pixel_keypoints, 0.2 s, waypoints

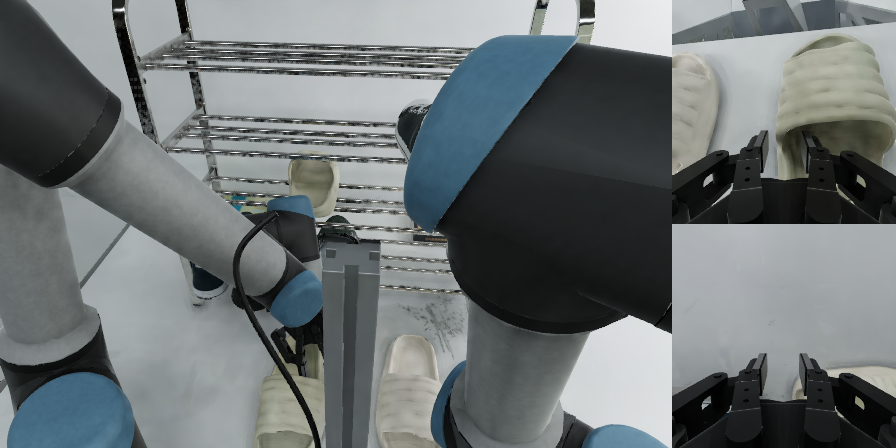R 417 107 742, -1 83 56, -12 56 -82, 30. L -33 254 756, 15 99 3, -98 15 12, 30. Camera 693, 0 -82 -57

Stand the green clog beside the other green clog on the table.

R772507500742580500752610500 L468606488465712495496707494
